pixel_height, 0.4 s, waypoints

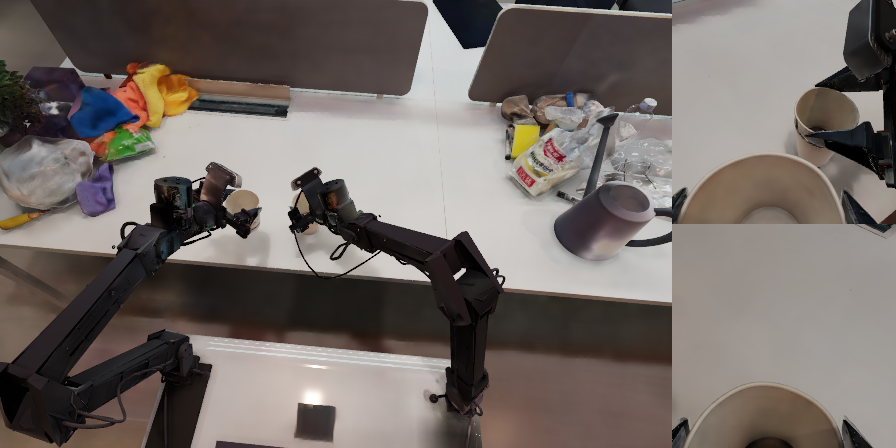R -65 754 532, -54 53 66, 77 -1 64, 73. L -189 655 460, 52 51 69, 80 -1 -60, 73. Camera 871, 2 85 53, 100 -2 0

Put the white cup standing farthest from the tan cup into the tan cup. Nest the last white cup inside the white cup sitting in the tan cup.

R306204105500502501497 L244202216499499500497
